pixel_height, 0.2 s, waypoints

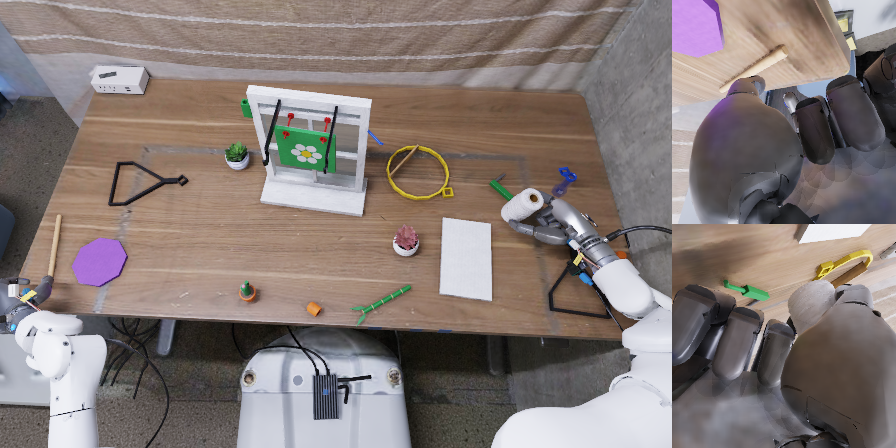R 418 861 461, -78 54 32, -45 -12 -89, 48, tips -38 -137 235, -38 -194 237, -14 -149 135, 6 -152 126, 27 -155 120. L -671 896 309, -10 81 57, -98 0 -17, 28, tips -40 148 231, -41 183 231, -9 138 133, 10 140 129, 36 142 125. Camera 947, 0 89 45, 100 0 0

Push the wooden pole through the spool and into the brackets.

R479216116523491540452 L036282052500500500499t500500500i500500500
